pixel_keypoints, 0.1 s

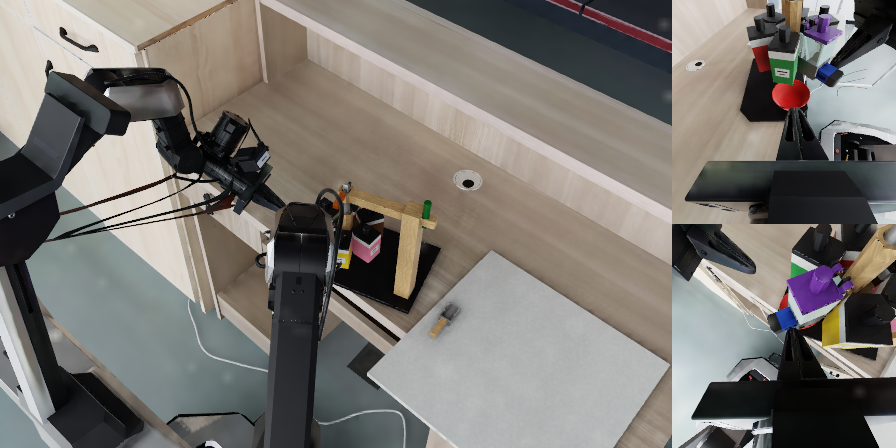R -50 53 1227, 6 -19 98, 100 6 -5, 0. L -101 -28 1300, 83 55 1, -44 68 -59, 0. Camera 1073, 0 -66 -75

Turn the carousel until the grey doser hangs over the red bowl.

R450547519457523518468525517 L396426500
